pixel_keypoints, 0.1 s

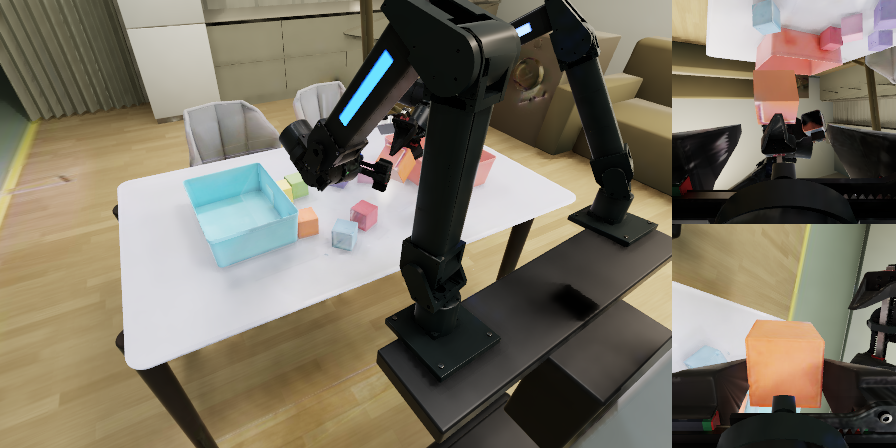R 144 -151 834, -53 84 -14, -39 -39 -84, 54. L 69 -128 751, 56 -21 80, -80 -38 45, 84. Camera 675, 0 -78 -62

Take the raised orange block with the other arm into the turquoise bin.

R584341496561407469558395508 L502420504515401502557422496
